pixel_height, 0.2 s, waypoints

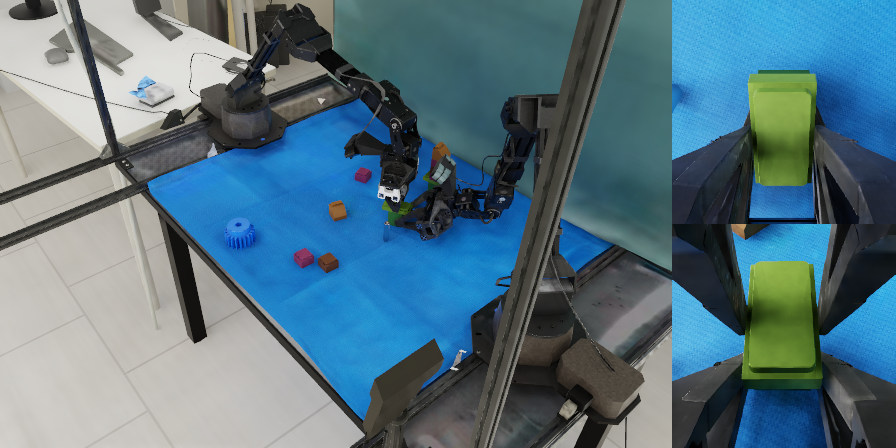R 147 873 1069, -84 43 34, 38 1 93, 31. L 135 837 1074, 0 100 0, 37 1 93, 31. Camera 891, 0 64 77, 100 0 0

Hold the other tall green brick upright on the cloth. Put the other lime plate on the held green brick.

R402216018500501501485 L398203054500500500517
